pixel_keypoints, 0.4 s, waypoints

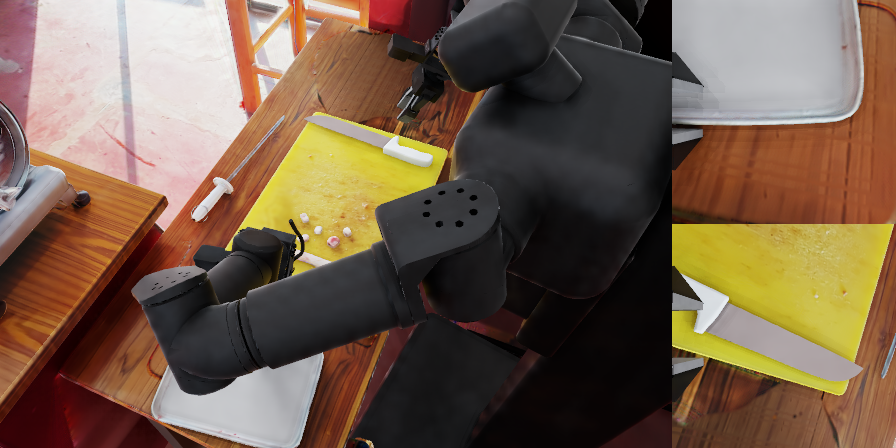R 163 -268 1283, -44 51 74, 5 -81 59, 37. L -151 206 1052, -15 81 57, 21 -53 82, 28. Camera 993, 1 -59 -81

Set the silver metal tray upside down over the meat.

R597278500568345498568318501 L426588502426647499419669504
